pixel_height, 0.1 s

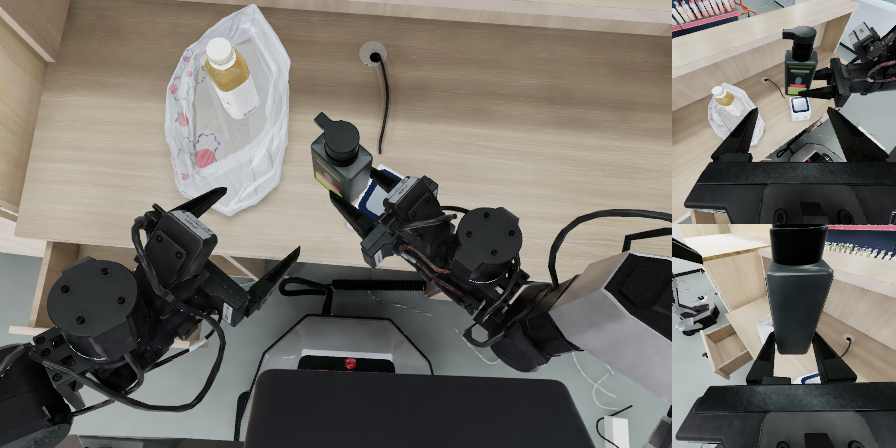R 19 558 180, -72 19 67, 68 0 73, 43. L -86 487 113, 59 39 71, 78 -2 -63, 93. Camera 837, 0 97 23, 100 0 0

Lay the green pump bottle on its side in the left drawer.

R352185279500500500457 L286210352506507496499
